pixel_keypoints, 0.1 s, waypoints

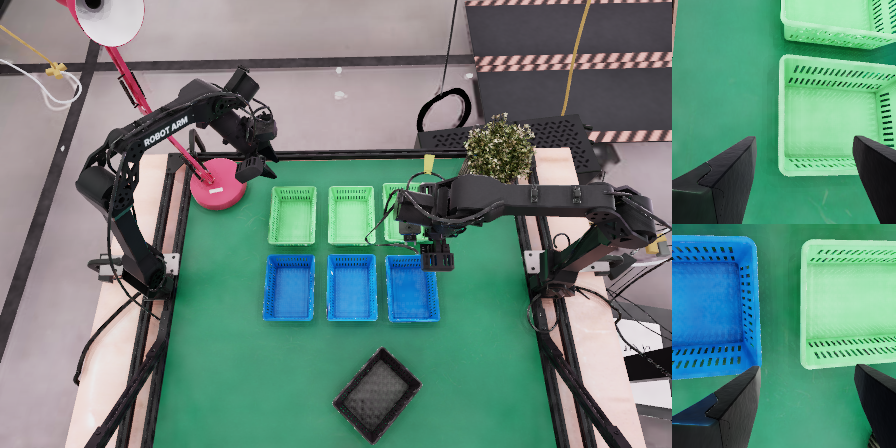R 196 21 923, -8 21 97, -1 -98 21, 49. L -148 -134 1003, 55 51 67, -1 80 -60, 49. Camera 1005, -3 -40 -92

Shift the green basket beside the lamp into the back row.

done
